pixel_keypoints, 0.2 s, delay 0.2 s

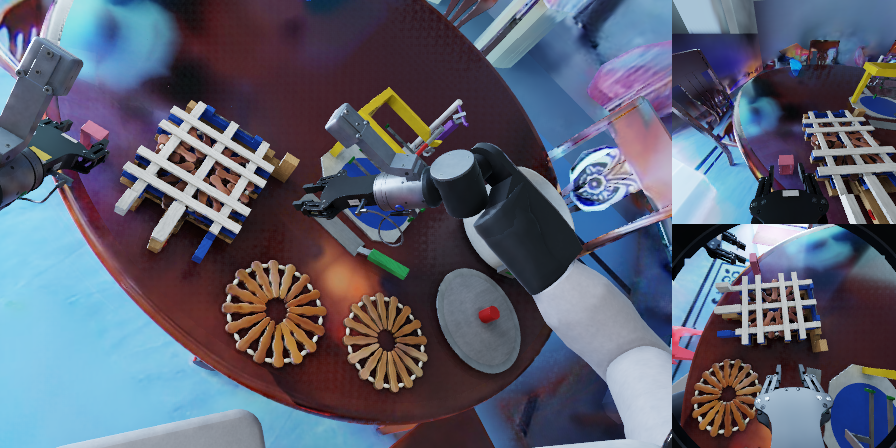R -47 -44 777, -82 5 57, 38 -69 61, 32. L -354 -122 664, 2 -40 92, 83 51 21, 46. Camera 697, 46 -44 -77

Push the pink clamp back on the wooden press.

R504415482437447483449418480 L200413536273399531228358531
